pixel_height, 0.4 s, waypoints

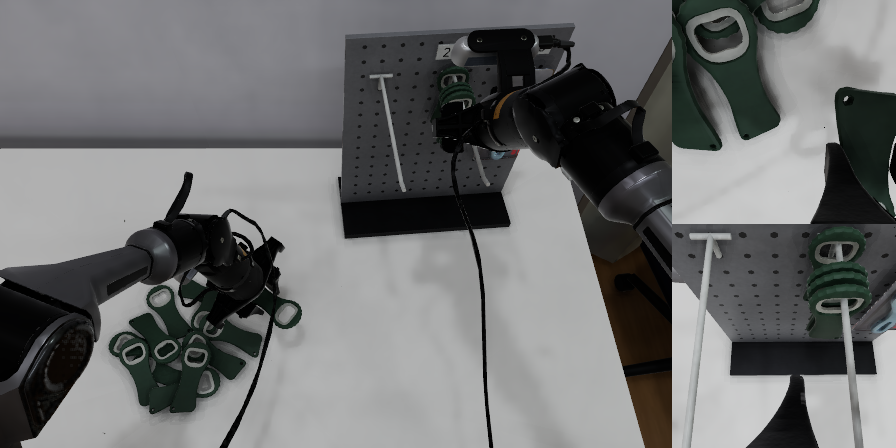R 178 502 458, -6 78 62, 100 1 9, 68. L -102 760 350, 25 96 10, 59 -23 77, 31. Camera 844, 1 84 54, 100 -1 0

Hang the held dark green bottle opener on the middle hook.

R483209325496516522501 L308326104487438479486
